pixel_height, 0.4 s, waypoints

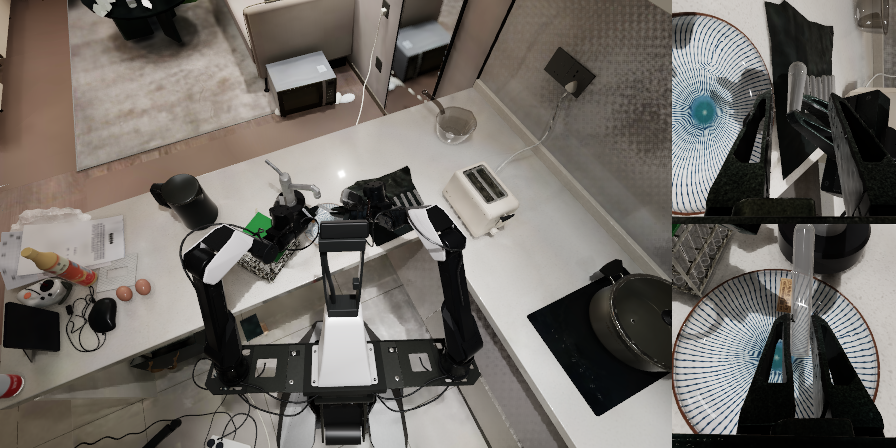R -4 935 530, -86 44 26, 29 0 96, 10. L -70 902 519, 49 42 77, 53 -84 12, 30. Camera 1042, 0 89 46, 100 0 0

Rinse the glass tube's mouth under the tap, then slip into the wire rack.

R334212107500500500490 L315210137500500500501
